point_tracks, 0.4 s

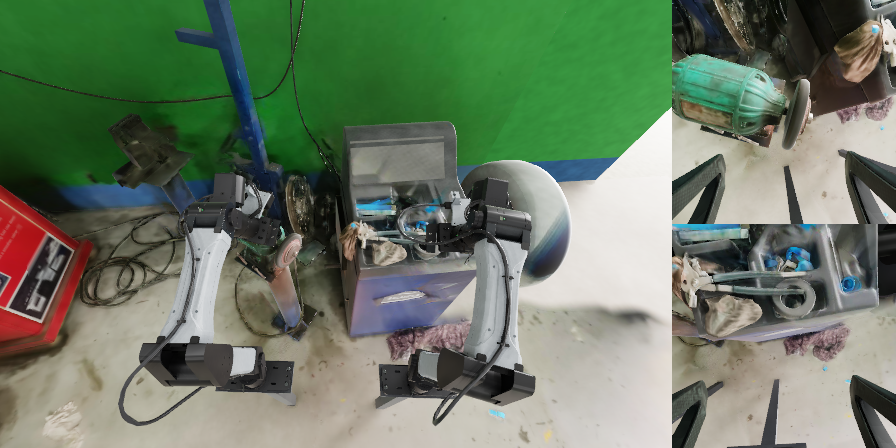R 285 46 683, 1 17 98, 100 3 -2, 98. L -197 19 731, 18 13 98, 96 20 -20, 84. Camera 1676, 0 -62 -79
0: (469.7, 235.9, 0.565)
1: (424.1, 241.2, 0.684)
2: (470.5, 242.7, 0.682)
10: (241.3, 225.4, 0.614)
11: (281.6, 234.7, 0.721)
12: (247.5, 227.1, 0.742)

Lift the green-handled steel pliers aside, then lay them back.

10: (263.4, 223.8, 0.646)
11: (302.4, 234.7, 0.740)
12: (276.5, 222.9, 0.775)
